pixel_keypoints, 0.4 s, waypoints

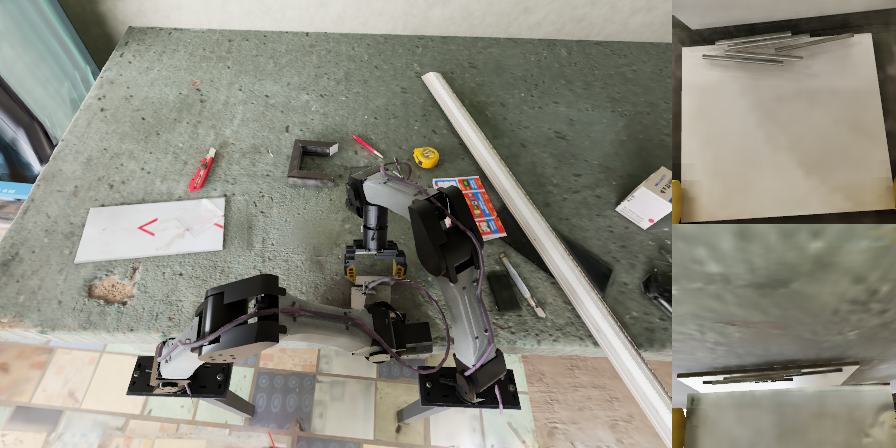R 93 130 867, 2 94 33, 100 -1 -4, 90. L 81 216 838, 3 -5 100, 100 9 -3, 90. Camera 835, 2 -53 -84

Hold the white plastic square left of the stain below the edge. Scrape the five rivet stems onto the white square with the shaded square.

R539513498519584494558584493 L537666503554643503513637502
